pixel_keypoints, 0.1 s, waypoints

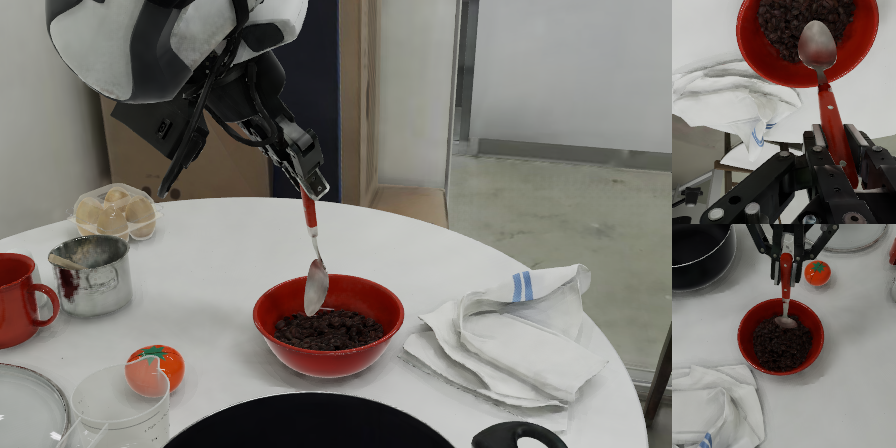R -26 -42 744, 43 64 64, -55 -37 74, 16. Camera 485, 0 -91 -42

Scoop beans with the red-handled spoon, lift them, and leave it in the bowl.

R415316497481456506470446490
